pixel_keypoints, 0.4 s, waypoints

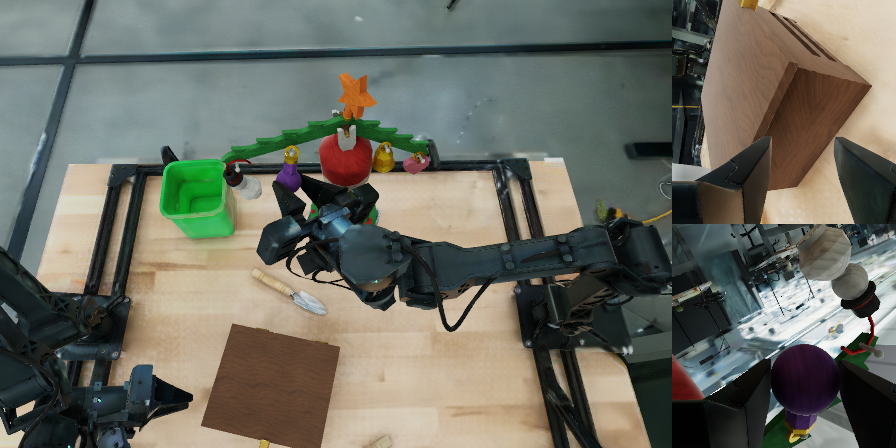R -64 -57 562, -62 -70 34, -71 34 -62, 35. L -258 299 676, 87 16 47, -46 62 64, 32. Camera 843, 1 -41 -91

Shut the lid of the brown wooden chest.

R510535536471439528445453538 L267769500345772503351754498
